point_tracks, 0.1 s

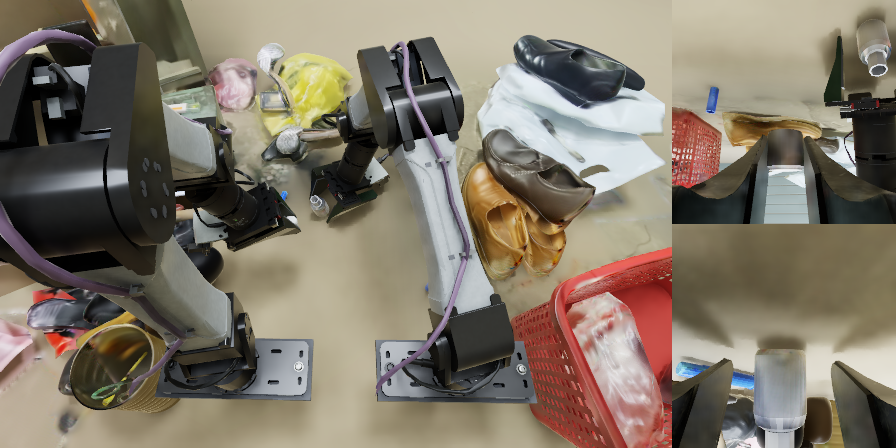R -27 -40 852, -30 59 75, 54 75 -38, 68. L -81 1 665, 34 36 87, -28 -84 46, 23. Camera 743, -1 -49 -87
0: (340.2, 168.5, 0.762)
1: (313.8, 192.1, 0.869)
2: (334.3, 220.5, 0.835)
10: (253.7, 195.8, 0.561)
11: (286.9, 214.5, 0.675)
12: (292.5, 235.0, 0.655)

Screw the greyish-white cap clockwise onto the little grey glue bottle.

0: (340.4, 169.0, 0.763)
1: (314.2, 193.2, 0.868)
2: (333.8, 220.4, 0.836)
10: (253.7, 195.7, 0.561)
11: (288.4, 219.8, 0.670)
12: (291.0, 229.4, 0.661)
